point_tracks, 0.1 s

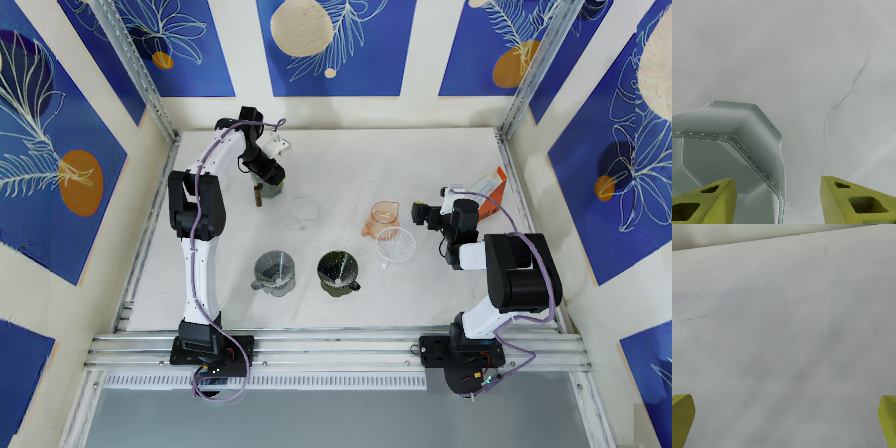R 282 -54 1046, -13 -54 84, 99 0 15, 93. L -187 -143 1103, 29 33 90, 73 53 -43, 41. Camera 950, -2 -52 -85
0: (451.4, 227.9, 0.945)
1: (416.0, 204.9, 1.037)
2: (453.6, 205.1, 1.054)
10: (254.2, 156.8, 0.995)
11: (280.7, 181.4, 1.090)
12: (267.3, 171.7, 1.116)

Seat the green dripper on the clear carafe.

0: (451.4, 227.9, 0.945)
1: (416.1, 204.8, 1.037)
2: (453.7, 205.1, 1.054)
10: (253.2, 155.4, 0.984)
11: (280.1, 181.4, 1.076)
12: (266.5, 171.8, 1.104)
